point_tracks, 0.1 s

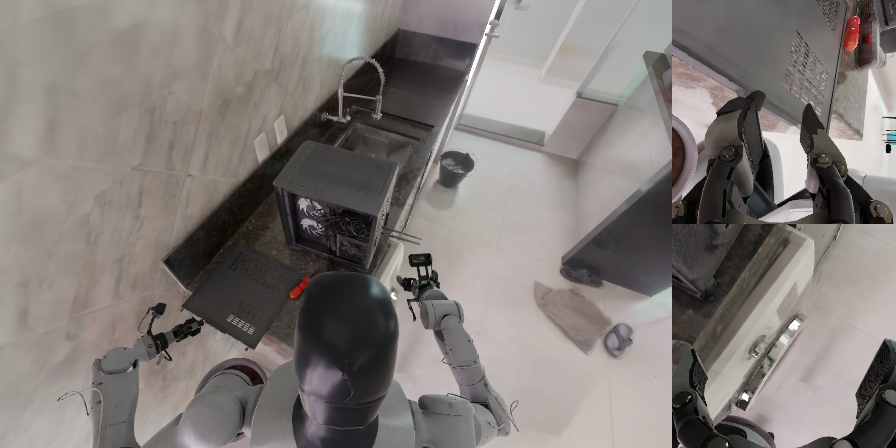R 279 184 1050, -5 -27 96, 100 -6 4, 121. L -483 352 1042, 63 -21 75, 62 -44 -65, 25. Camera 1101, 1 -62 -79
0: (426.3, 292.7, 0.934)
1: (395.0, 277.1, 1.047)
2: (434.3, 274.6, 1.052)
10: (162.3, 341.2, 0.953)
11: (200.9, 322.5, 1.028)
12: (196.8, 325.4, 1.057)

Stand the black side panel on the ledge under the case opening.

10: (160.7, 345.6, 0.958)
11: (197.9, 322.7, 1.025)
12: (195.1, 326.9, 1.062)
